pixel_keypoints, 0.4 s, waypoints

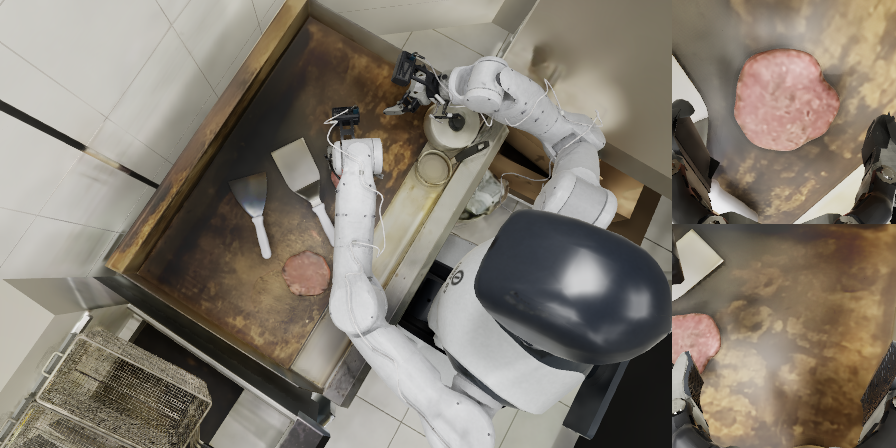R 135 -337 1071, -79 -15 59, 29 -95 14, 120. L 43 -184 1156, -2 -17 98, 100 -8 0, 111. Camera 1209, 1 -13 -99

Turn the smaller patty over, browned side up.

L518391502541390503490395502
